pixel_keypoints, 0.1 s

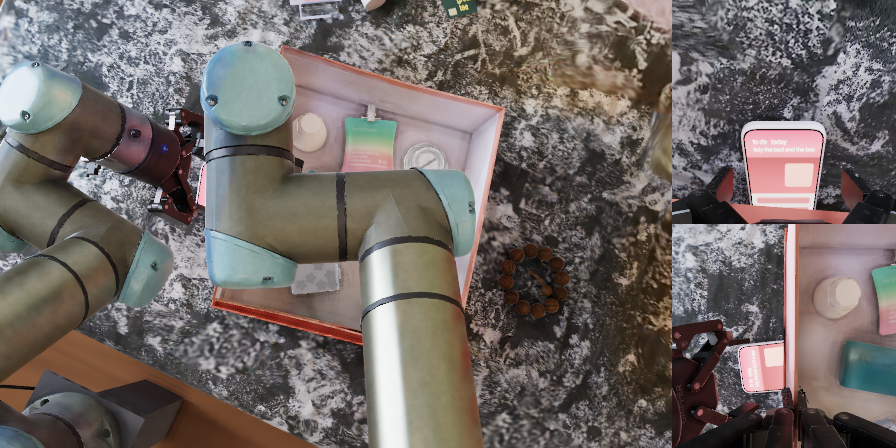R -110 -66 819, -13 13 98, 96 26 9, 4. L -177 -63 927, 43 20 88, 13 -98 16, 87. Camera 959, 0 -16 -99

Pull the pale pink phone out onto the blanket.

R428386472412416474428423476 L321398500383379500371491500
